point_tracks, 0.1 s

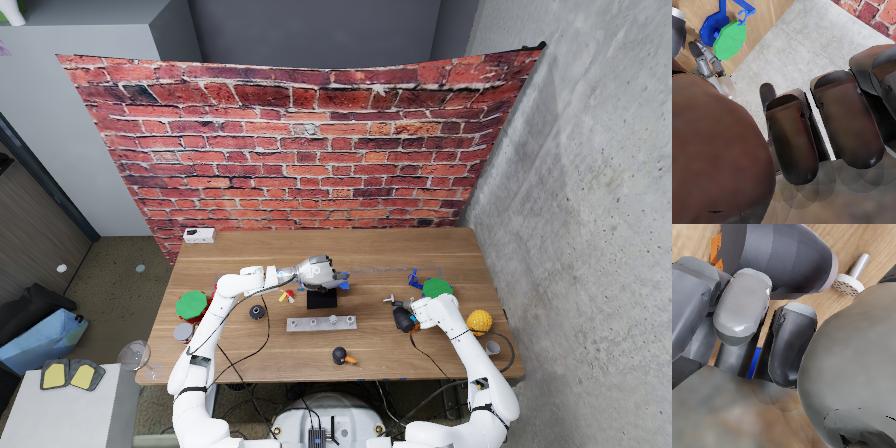R 261 331 1331, -59 47 66, -80 -21 -56, 85, tips -80 -115 229, -75 -221 228, -30 -140 134, -6 -137 140, 10 -146 127. L -7 191 1161, 31 18 93, 81 -56 -17, 76, tips -70 128 219, -71 219 219, -28 154 120, -7 157 116, 12 162 110. Camera 1339, -1 -65 -76
0: (426.1, 298.5, 1.252)
1: (411.8, 309.5, 1.360)
2: (393.3, 307.6, 1.302)
3: (-0.080, -0.115, 0.229)
4: (-0.075, -0.221, 0.228)
5: (-0.030, -0.140, 0.134)
6: (-0.006, -0.137, 0.140)
7: (0.010, -0.146, 0.127)
10: (321.3, 279.0, 1.049)
11: (345.3, 272.3, 1.153)
12: (322.5, 287.4, 1.169)
13: (-0.070, 0.128, 0.219)
14: (-0.071, 0.219, 0.219)
15: (-0.028, 0.154, 0.120)
16: (-0.007, 0.157, 0.116)
17: (0.012, 0.162, 0.110)

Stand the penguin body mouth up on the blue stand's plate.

0: (429.8, 305.5, 1.265)
1: (418.7, 318.7, 1.369)
2: (398.4, 316.7, 1.317)
3: (-0.080, -0.116, 0.229)
5: (-0.030, -0.139, 0.134)
10: (321.2, 278.9, 1.049)
11: (345.4, 272.1, 1.153)
12: (321.8, 287.4, 1.169)
15: (-0.028, 0.153, 0.120)
